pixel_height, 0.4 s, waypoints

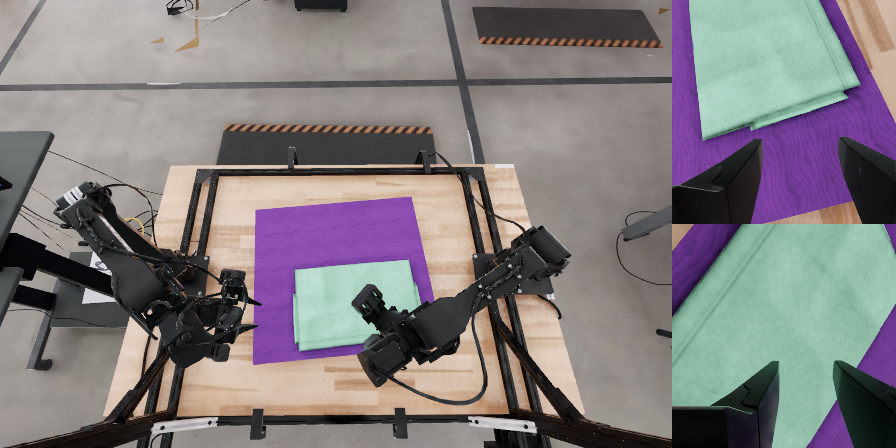R 75 754 113, -41 85 32, -62 -52 58, 28. L -187 712 109, 65 75 7, -15 21 -97, 39. Camera 928, -1 91 42, 100 1 0

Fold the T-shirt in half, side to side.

R361310174501489496499 L245305226491505498501
